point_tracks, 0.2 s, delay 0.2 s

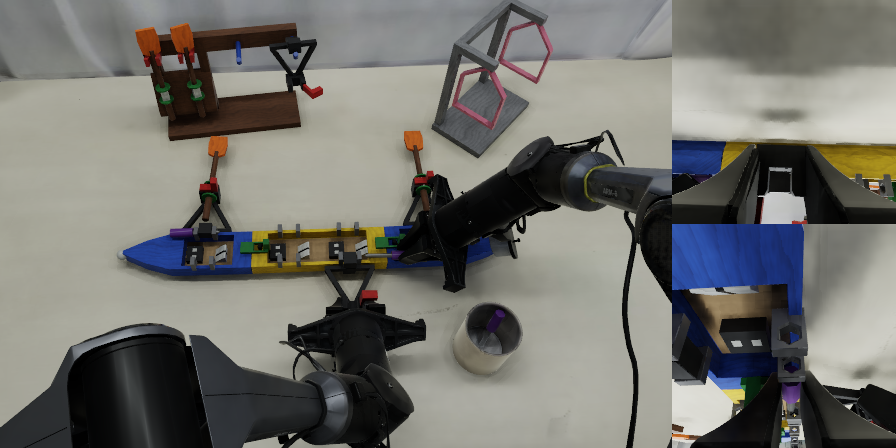R 102 39 757, -60 43 68, 3 85 -52, 11. L 22 112 726, -4 -29 96, -100 3 -3, 27. Camera 713, 2 -52 -85
0: (476.2, 213.6, 0.676)
1: (408.4, 242.2, 0.765)
2: (410.6, 262.2, 0.749)
10: (360.2, 355.1, 0.612)
11: (335.0, 308.8, 0.726)
12: (370.6, 307.7, 0.727)

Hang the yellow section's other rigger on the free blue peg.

0: (484.7, 203.9, 0.655)
1: (415.2, 239.5, 0.741)
2: (417.0, 252.5, 0.731)
10: (362.0, 355.4, 0.596)
11: (340.0, 307.9, 0.710)
12: (367.8, 307.0, 0.711)
